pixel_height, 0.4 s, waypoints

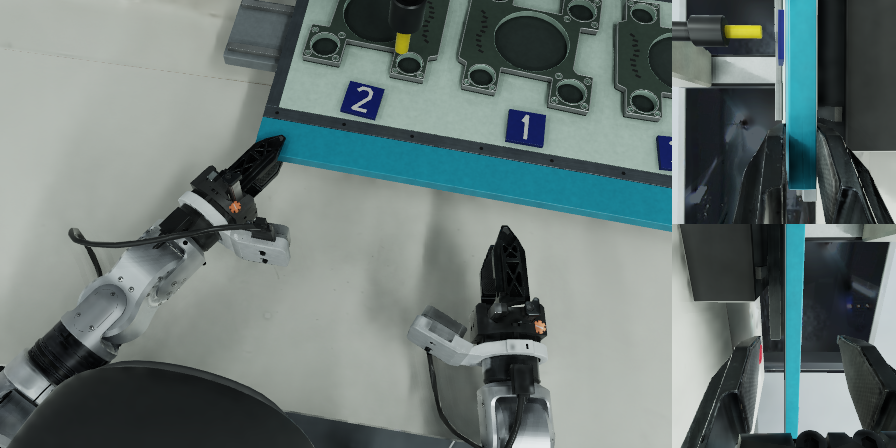R 157 567 220, 2 2 100, 0 -100 2, 45. L -61 569 330, 64 2 76, -1 100 -2, 14. Camera 682, 0 92 40, 100 0 0

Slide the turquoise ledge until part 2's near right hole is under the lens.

R500247115500500500501 L268143115500497501486
